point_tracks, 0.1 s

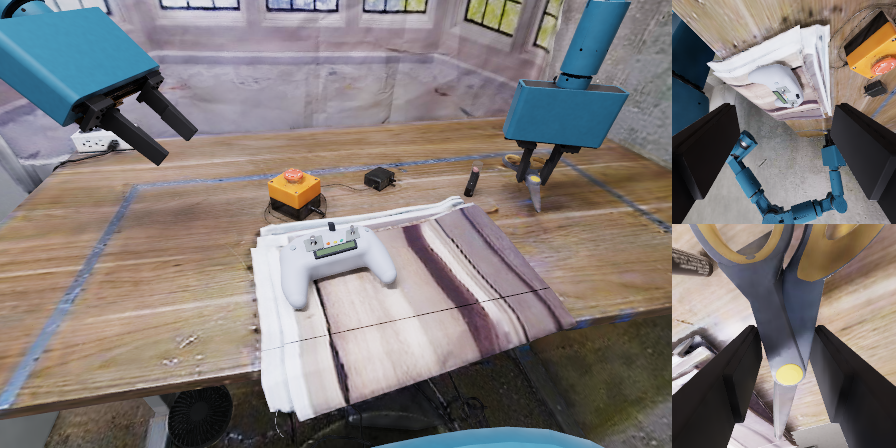R 357 -89 582, -1 78 62, 97 16 -19, 30. L -204 -104 395, 66 65 39, 16 -62 77, 60. Base. Head -10 39. Camera 386, 0 -78 -63
0: (561.7, 108.6, 0.507)
1: (517.5, 173.2, 0.587)
2: (547.6, 176.8, 0.577)
10: (76.0, 57.2, 0.348)
11: (187.2, 127.0, 0.425)
12: (151.1, 154.2, 0.364)
base: (0.000, 0.000, 0.000)
head: (-0.180, 0.680)

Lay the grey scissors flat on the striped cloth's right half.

0: (563.7, 103.2, 0.503)
1: (527.9, 170.1, 0.580)
2: (539.9, 171.5, 0.576)
10: (75.6, 57.2, 0.348)
11: (187.1, 126.9, 0.426)
12: (150.7, 154.3, 0.364)
head: (-0.180, 0.679)
